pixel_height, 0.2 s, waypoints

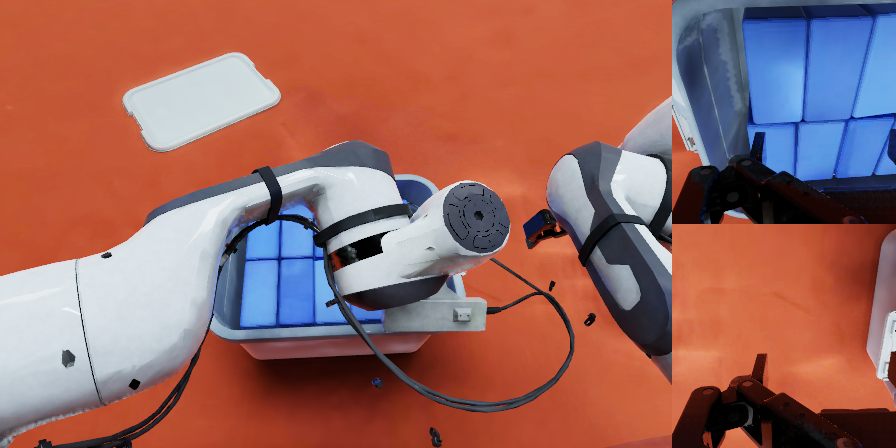R 391 616 373, -4 99 10, -100 -3 -4, 87. L 108 617 327, -7 94 34, -100 -5 -5, 88. Camera 980, 0 83 56, 100 0 0

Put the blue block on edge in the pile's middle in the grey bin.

done
